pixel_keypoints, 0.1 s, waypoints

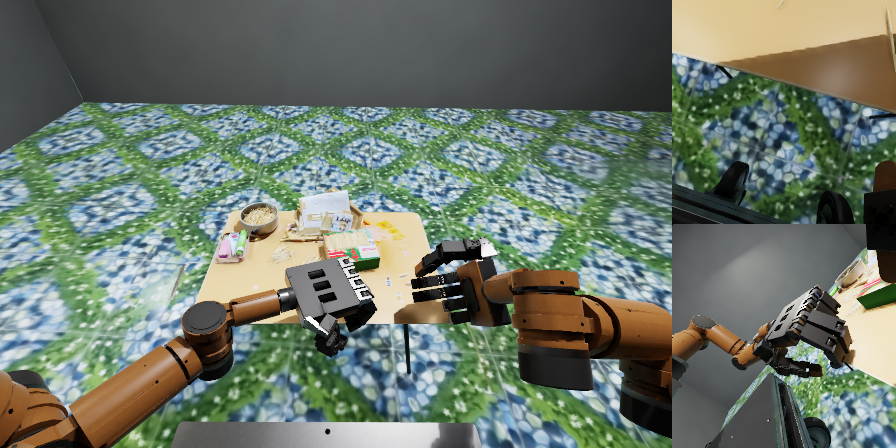R 180 127 724, -98 -4 20, -10 -78 -61, 25, tips -97 -80 143, -87 -103 147, -63 -118 143, -37 -90 43, -19 -109 35. L 25 242 724, 5 84 54, 50 -49 71, 31, tips -97 79 144, -92 108 142, -71 127 134, -37 90 42, -19 109 34. Base. Camera 660, 2 -76 -65

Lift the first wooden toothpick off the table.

R635589500578592498580575503t500500500i500500500r500500500l500500500 L507602499513652490500669506t501500500r500500500l500500500
